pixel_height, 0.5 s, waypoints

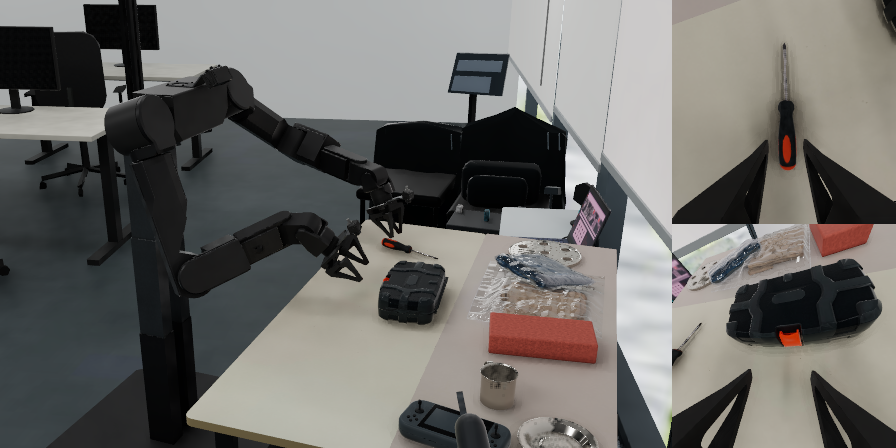R 62 740 1699, 78 62 -5, -26 26 -93, 66. L 170 759 2014, 35 90 -26, -61 1 -79, 40. Camera 813, 0 34 94, 100 0 0

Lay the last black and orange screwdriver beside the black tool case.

R361269073500500500501 L393240026501500503501
